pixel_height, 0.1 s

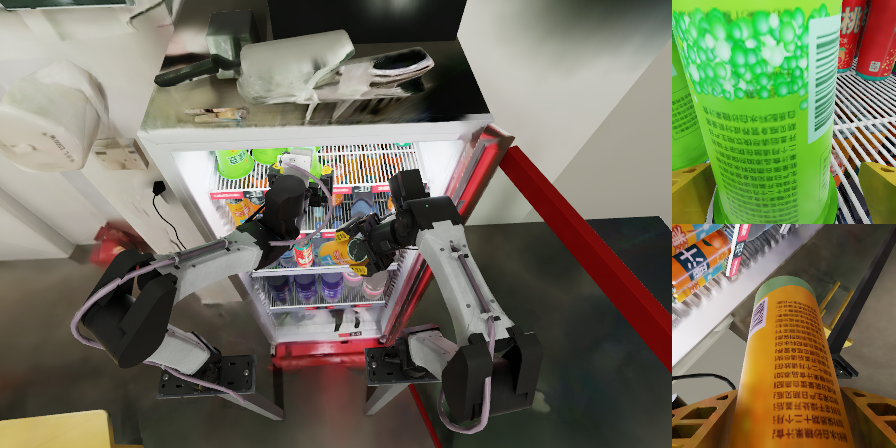R 25 652 346, -70 71 9, 48 56 -68, 55. L -71 608 536, 14 16 98, 99 0 -14, 84. Camera 852, 0 84 54, 100 0 0

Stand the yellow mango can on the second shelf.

R348251200500500500480 L297182253502497500501
